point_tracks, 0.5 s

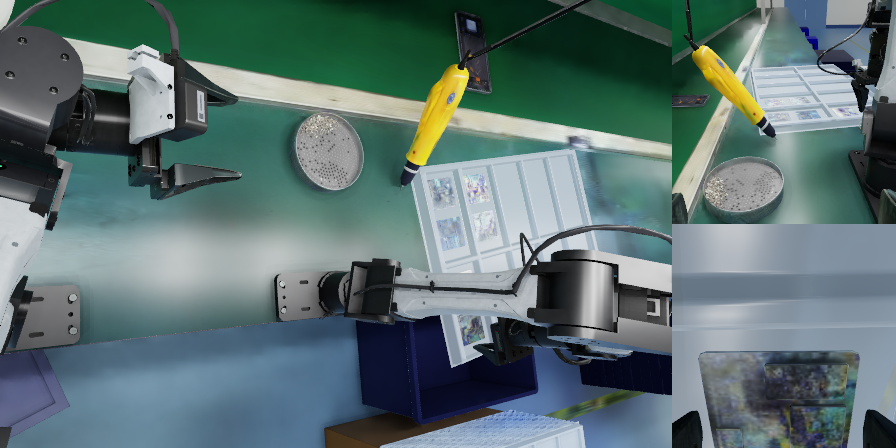R 261 192 943, -53 15 83, 20 98 -5, 67. L -113 -90 517, 84 1 54, 8 99 -14, 78. Camera 702, 53 -15 -84
0: (532.2, 329.0, 0.843)
1: (471.9, 304.5, 0.945)
2: (481.8, 350.7, 0.941)
10: (95.6, 121.7, 0.453)
11: (227.3, 182.9, 0.511)
12: (223.0, 90.0, 0.524)

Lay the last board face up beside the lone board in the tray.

0: (557.7, 328.1, 0.790)
1: (499.3, 305.2, 0.904)
2: (512.6, 353.1, 0.894)
10: (95.5, 121.9, 0.453)
11: (227.3, 183.2, 0.511)
12: (222.9, 90.1, 0.525)
